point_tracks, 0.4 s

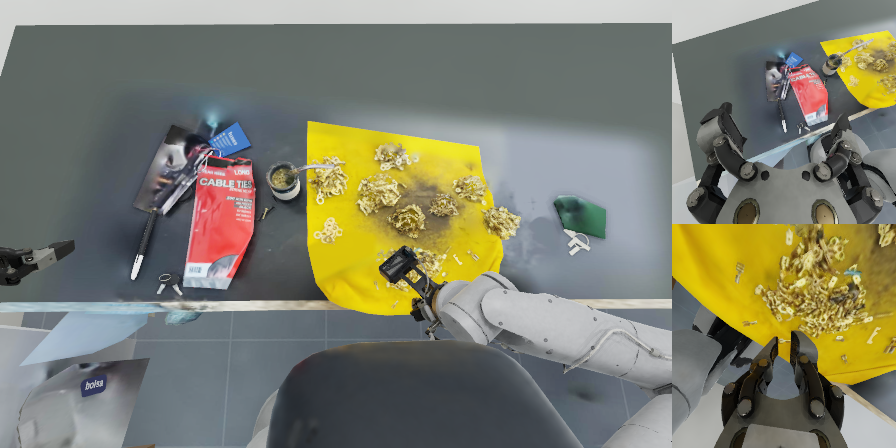R 172 153 828, -17 11 98, 76 -62 20, 16. L -420 1 566, 31 -56 77, 93 34 -13, 121. Camera 847, 0 -31 -95
0: (445.7, 303.6, 0.711)
1: (413.9, 304.8, 0.824)
2: (426.6, 293.1, 0.832)
10: (-56.2, 282.4, 0.474)
11: (77.4, 242.5, 0.557)
12: (-6.6, 207.9, 0.575)

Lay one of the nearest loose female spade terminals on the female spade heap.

0: (449.1, 302.3, 0.690)
1: (418.8, 300.8, 0.805)
2: (426.0, 294.2, 0.809)
